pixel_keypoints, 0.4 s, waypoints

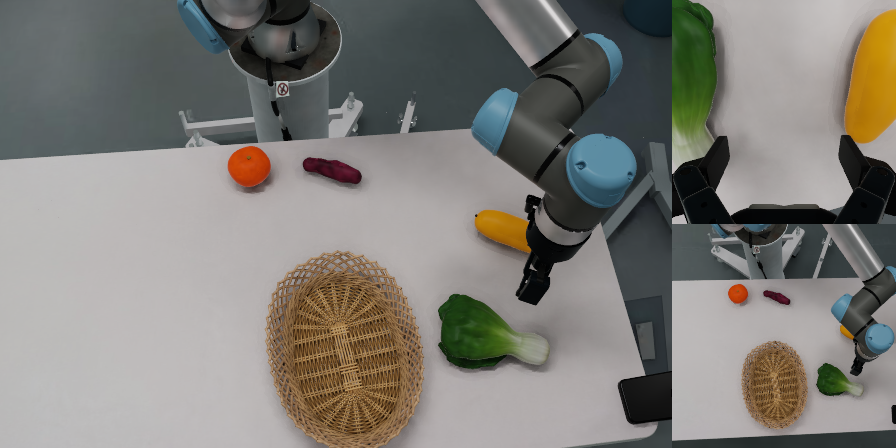R 302 74 976, -2 46 89, 35 -83 44, 87. Camera 970, 2 -46 -89

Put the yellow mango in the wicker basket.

R699435565665531560689453556
